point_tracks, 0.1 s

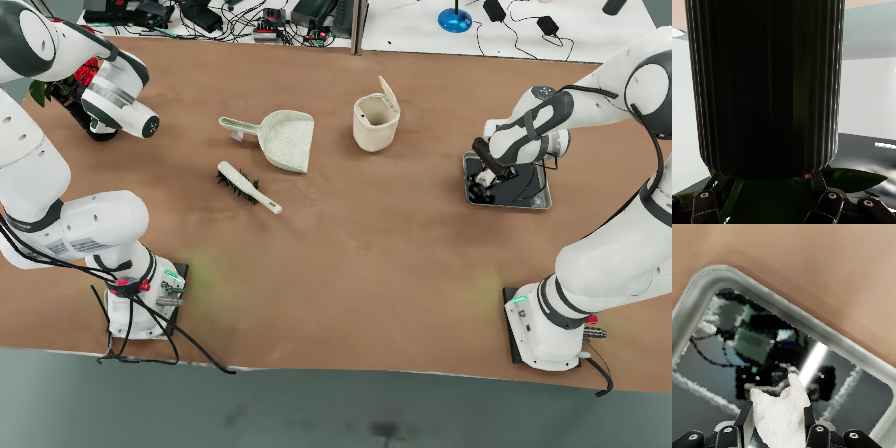R 492 -154 1219, -5 47 88, -48 -78 39, 44. L -794 -423 1095, -87 -45 21, -50 77 -39, 60. Camera 1030, 1 -45 -89
0: (506.2, 152.3, 1.113)
1: (496.1, 183.4, 1.206)
2: (483.4, 168.8, 1.231)
10: (90.0, 92.6, 1.069)
11: (48.5, 85.4, 1.079)
12: (70.3, 68.2, 1.110)

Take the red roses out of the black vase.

0: (506.1, 152.1, 1.113)
1: (492.0, 178.6, 1.215)
2: (487.3, 173.2, 1.224)
10: (90.0, 92.5, 1.069)
11: (54.4, 80.9, 1.087)
12: (64.8, 72.6, 1.102)
